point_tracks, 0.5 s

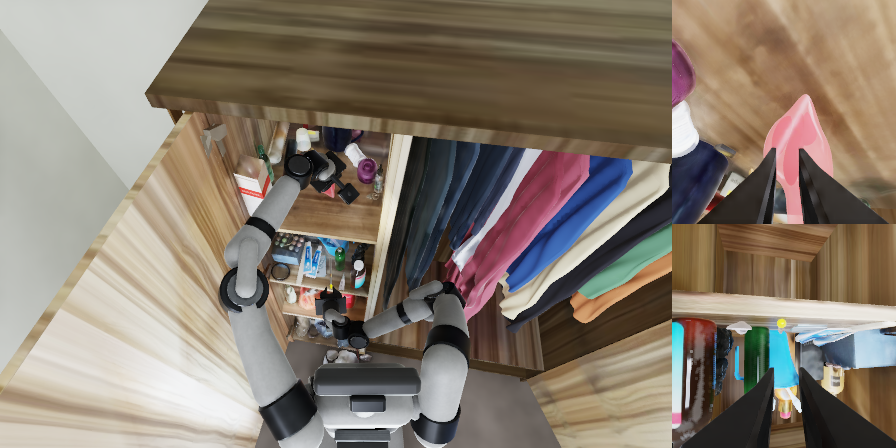R -21 230 1276, -5 -46 88, -100 7 -2, 20. L -26 -121 1042, 3 19 98, -71 69 -11, 16. Camera 860, -2 -54 -84
0: (331.2, 313.3, 1.170)
1: (335.7, 289.5, 1.276)
2: (324.3, 290.3, 1.275)
10: (324.2, 167.0, 0.924)
11: (322.2, 185.7, 1.040)
12: (331.2, 177.1, 1.044)

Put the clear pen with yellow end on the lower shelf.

0: (331.2, 313.2, 1.170)
1: (335.9, 289.5, 1.276)
2: (324.2, 290.3, 1.276)
10: (323.8, 170.1, 0.922)
11: (319.0, 184.8, 1.040)
12: (329.8, 180.0, 1.043)
